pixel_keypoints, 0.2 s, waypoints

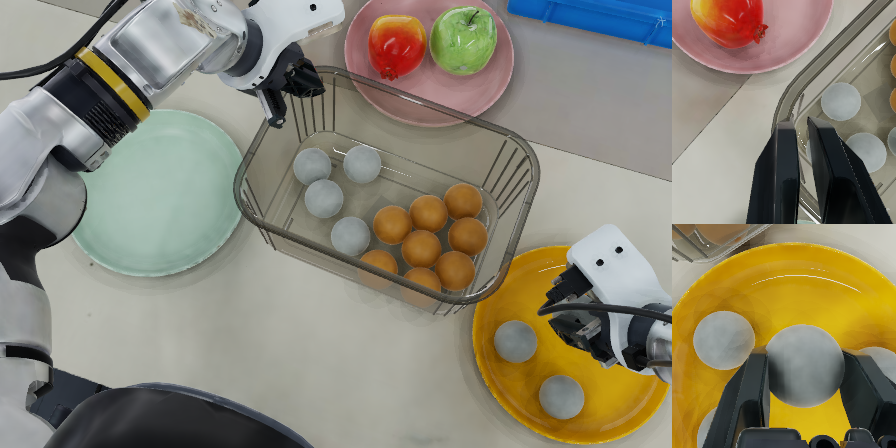R 221 84 654, -28 -5 96, 84 -50 22, 33. L -17 -136 670, 56 10 82, 37 86 -35, 7. Camera 695, 0 -37 -93

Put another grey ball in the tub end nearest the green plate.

R828528362703532388742496387 L400231499487302501479277498
